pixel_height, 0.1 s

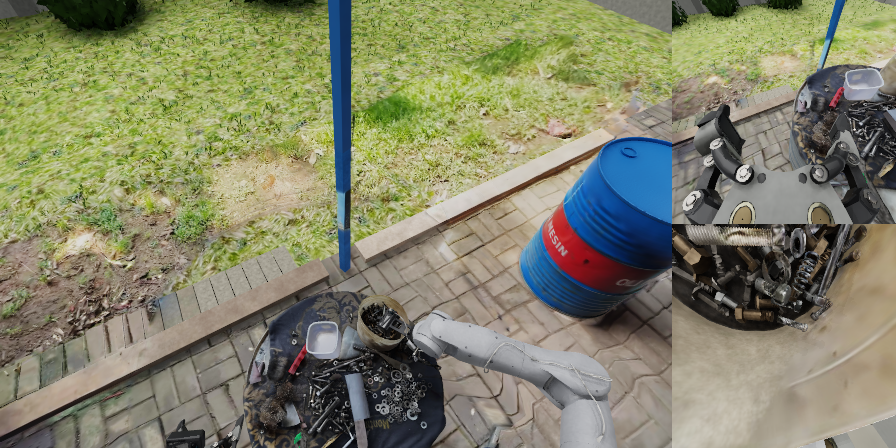R 238 1108 378, -8 97 25, 61 -15 78, 15. L -286 922 136, -10 28 96, 99 0 10, 121. Camera 1115, 0 79 61, 100 0 0

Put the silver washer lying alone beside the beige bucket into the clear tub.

R412341021500500500497
